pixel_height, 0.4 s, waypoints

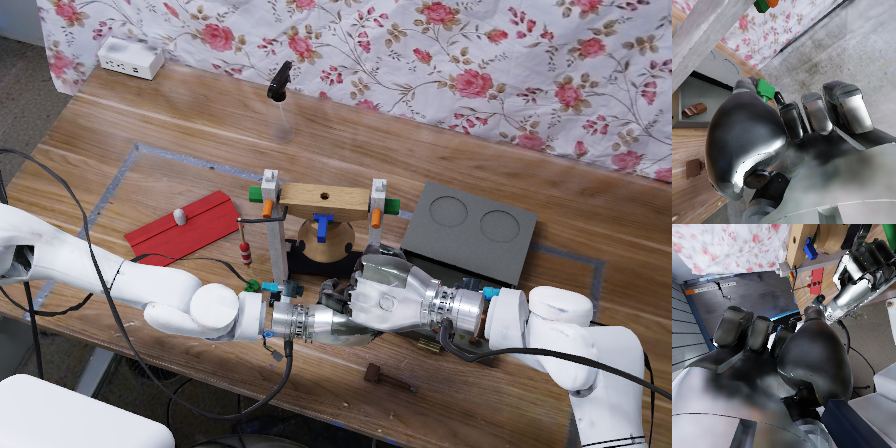R 18 894 504, -34 74 58, 89 46 -7, 25, tips 2 -154 238, 2 -189 240, 9 -149 145, 31 -152 138, 49 -153 126. L 82 1068 606, 57 14 81, 81 -21 -54, 32, tips -34 151 226, -33 194 224, -17 159 128, 3 162 122, 21 171 111. Camera 1311, 0 83 56, 100 0 0

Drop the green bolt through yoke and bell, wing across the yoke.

R316253453494484500499m500500500 L343272337523531478487t500499500i500500500l500500500
